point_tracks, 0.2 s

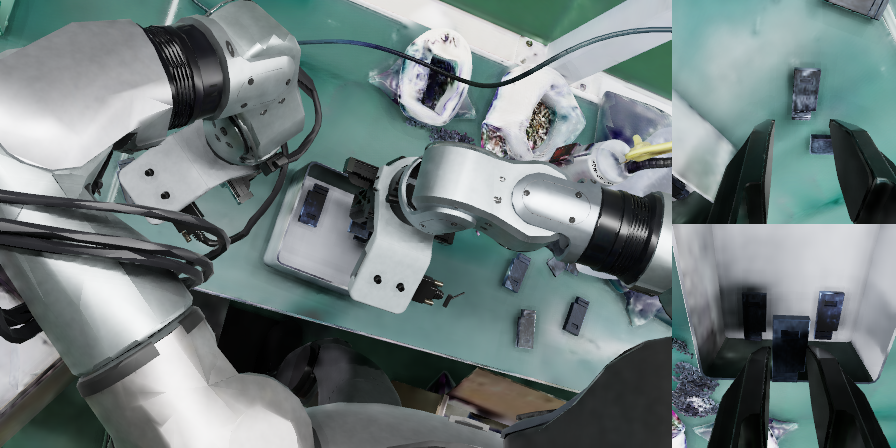R 30 -11 662, -32 11 94, -90 -35 -26, 18. L -107 -58 645, -32 10 94, -54 -83 -10, 31. Camera 689, 32 -8 -94
0: (425.3, 193.0, 0.549)
1: (386.4, 219.4, 0.667)
2: (349.8, 204.8, 0.657)
10: (243.2, 129.3, 0.532)
11: (199.9, 134.7, 0.642)
12: (232.2, 183.3, 0.648)

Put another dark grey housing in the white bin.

0: (425.4, 189.9, 0.546)
1: (382.8, 213.9, 0.663)
2: (351.5, 201.3, 0.654)
10: (238.8, 129.1, 0.535)
11: (195.4, 132.8, 0.645)
12: (227.6, 182.0, 0.651)
